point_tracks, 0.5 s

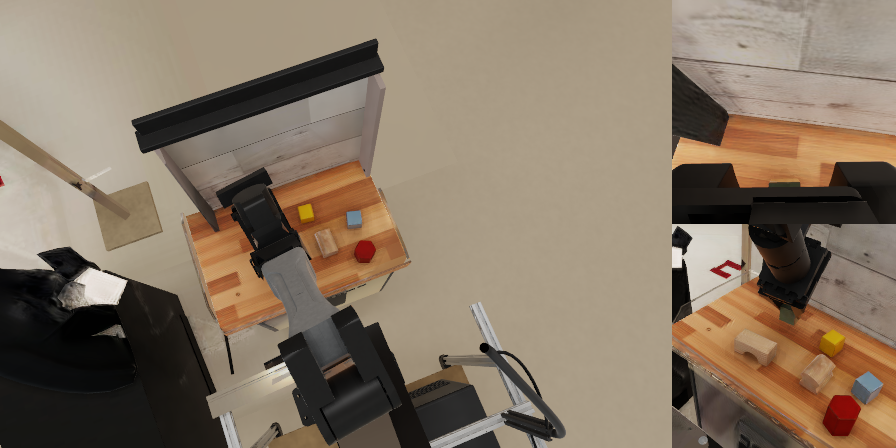R -137 10 964, -31 -32 89, 87 -48 13, 25. Camera 975, 0 -27 -96
0: (279.3, 251.9, 0.857)
1: (256.4, 234.8, 0.961)
2: (276.9, 223.8, 0.967)

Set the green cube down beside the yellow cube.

0: (277.8, 250.6, 0.875)
1: (261.8, 230.7, 0.981)
2: (270.8, 226.1, 0.984)
